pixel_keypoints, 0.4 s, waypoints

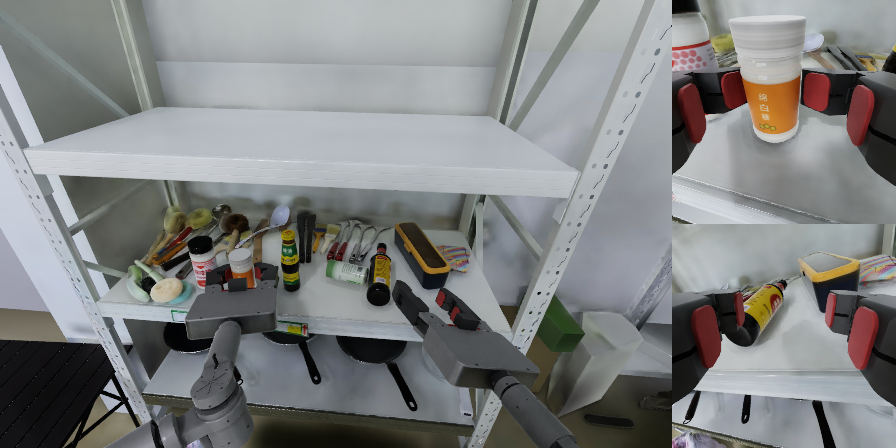R 215 175 806, -21 -31 93, 94 21 28, 106. L -250 128 907, -14 -26 95, 99 -1 15, 28. Base. Camera 623, 1 -87 -50

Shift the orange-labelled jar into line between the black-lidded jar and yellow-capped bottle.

R610645500 L408596501426566504399569498 B500500500
